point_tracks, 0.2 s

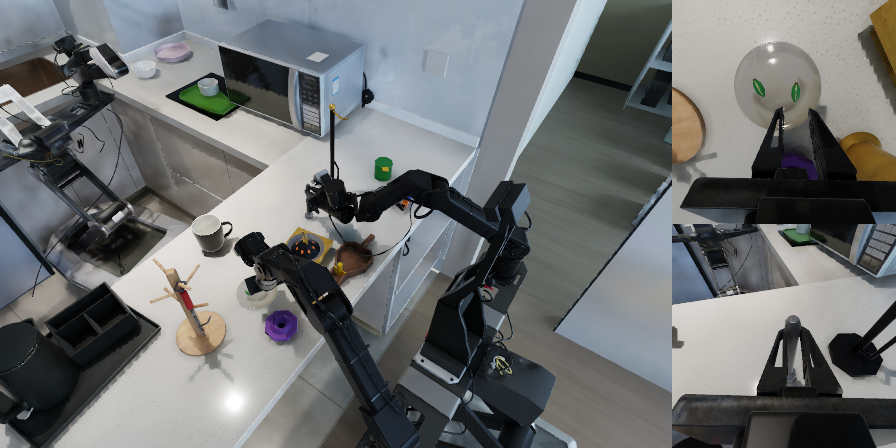R -85 -105 1292, -61 -41 68, 78 -44 44, 14. L -197 170 1130, -21 33 92, 90 -31 32, 27. Camera 996, 1 -69 -73
0: (332.0, 205.0, 1.211)
1: (304.6, 192.9, 1.285)
2: (313.4, 188.6, 1.300)
10: (267.4, 275.9, 1.019)
11: (273.0, 282.4, 1.137)
12: (256.7, 288.4, 1.122)

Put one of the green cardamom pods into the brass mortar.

0: (332.0, 205.0, 1.211)
1: (306.5, 192.0, 1.288)
2: (311.6, 189.5, 1.297)
10: (267.3, 275.9, 1.019)
11: (273.0, 282.3, 1.137)
12: (256.6, 288.4, 1.122)
